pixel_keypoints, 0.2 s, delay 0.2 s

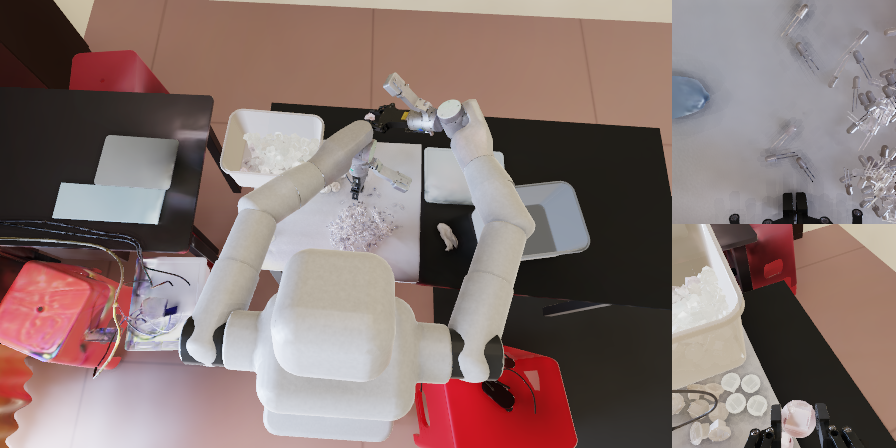R 105 -306 1211, -74 -19 65, 46 -84 27, 28. L 75 -111 1309, 8 33 94, -37 88 -28, 2. Camera 1219, 2 -30 -95

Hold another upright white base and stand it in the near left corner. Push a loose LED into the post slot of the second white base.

R572343500534348502539335498 L523417488523447490524441488
